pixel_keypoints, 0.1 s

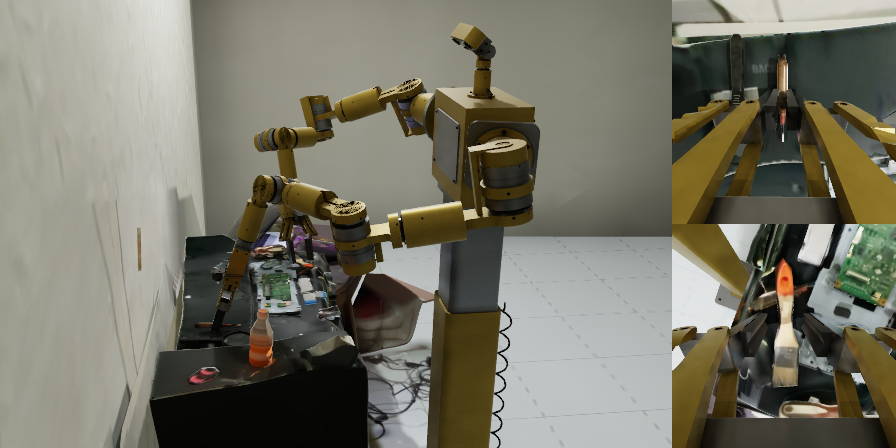R -105 106 2147, 15 99 4, -89 15 -43, 46. L -297 248 1756, -34 88 32, -3 -35 94, 9. Camera 864, 0 -94 -34

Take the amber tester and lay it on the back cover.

R460495500477550501455556499 L396586500383644498381650502
